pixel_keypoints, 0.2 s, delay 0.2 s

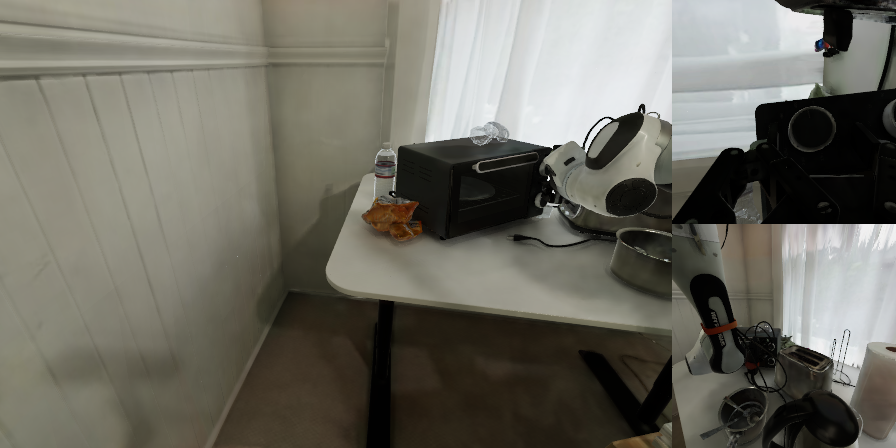R 556 -143 866, 19 -30 94, -4 95 31, 68. Camera 416, -1 -89 -45

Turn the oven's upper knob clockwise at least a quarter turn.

R732428502714394504708440500
